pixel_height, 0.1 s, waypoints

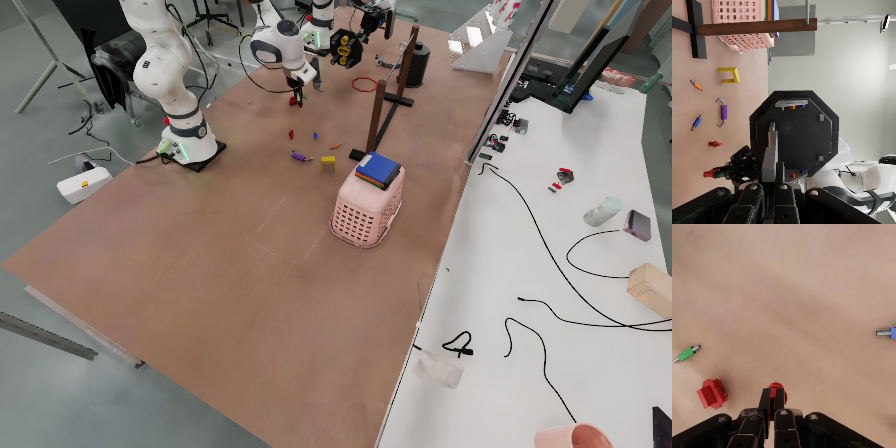R -111 775 1193, 6 95 31, 13 31 -94, 8. L 132 583 1377, -42 10 -90, -4 -99 -9, 6. Camera 871, 5 81 58, 100 -6 0

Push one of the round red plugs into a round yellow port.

R302100106511502498492 L359037288500500500494
